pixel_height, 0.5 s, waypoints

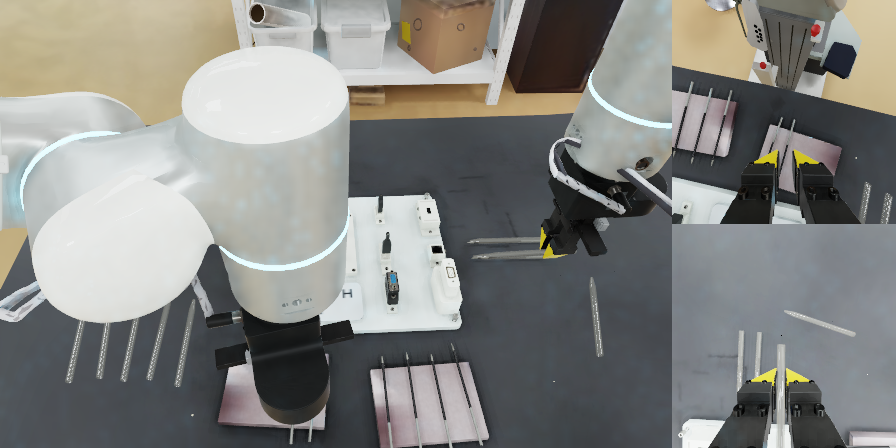R 287 510 398, 0 100 5, 7 5 -100, 8. L -54 515 215, 1 100 -6, -97 -1 -24, 14. Camera 592, -1 75 66, 100 1 0

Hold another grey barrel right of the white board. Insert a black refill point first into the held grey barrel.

R542276014495505501492 L289401054506530500501
